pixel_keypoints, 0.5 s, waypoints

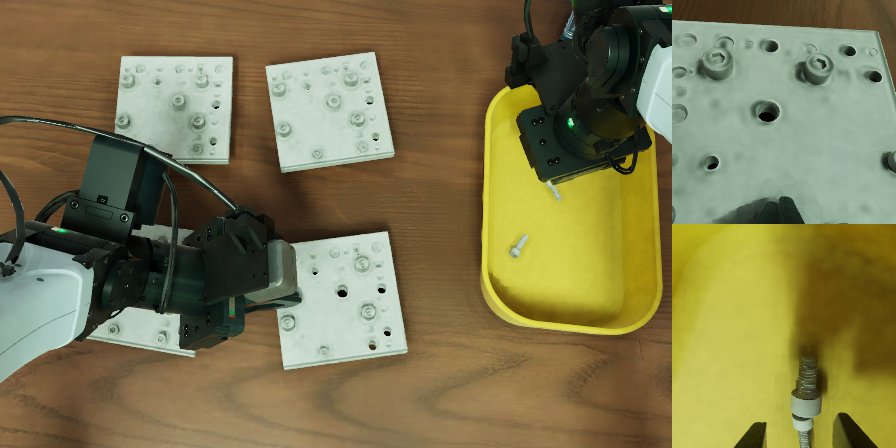R 215 -63 723, -4 26 97, 95 -29 12, 22. L -47 69 674, 79 20 58, 6 91 -40, 0. Camera 712, 2 -30 -95

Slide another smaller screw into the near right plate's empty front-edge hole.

R756337535693420529735402528 L327587511444633517442603517
